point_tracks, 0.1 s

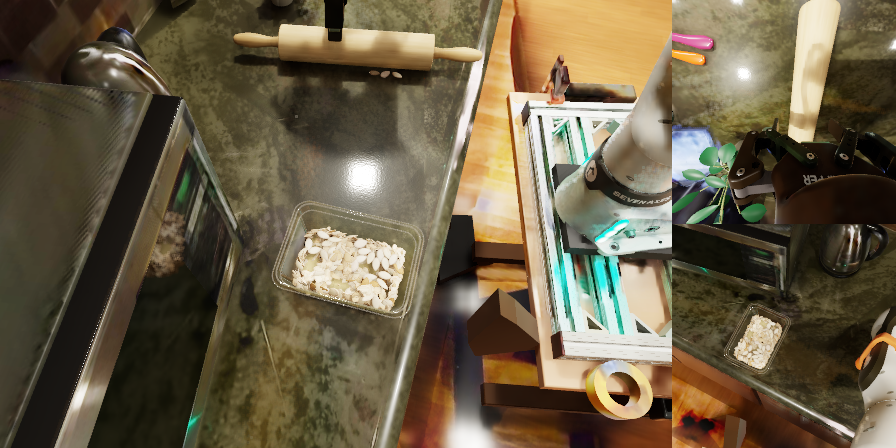R 2 -337 773, 0 46 89, -7 89 -45, 87. Camera 606, -1 -46 -89
0: (337.3, -49.1, 0.666)
1: (339.0, -0.2, 0.797)
2: (334.8, 44.5, 0.748)

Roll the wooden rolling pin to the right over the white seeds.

0: (335.0, -9.8, 0.654)
1: (339.7, 6.8, 0.780)
2: (335.6, 67.0, 0.765)
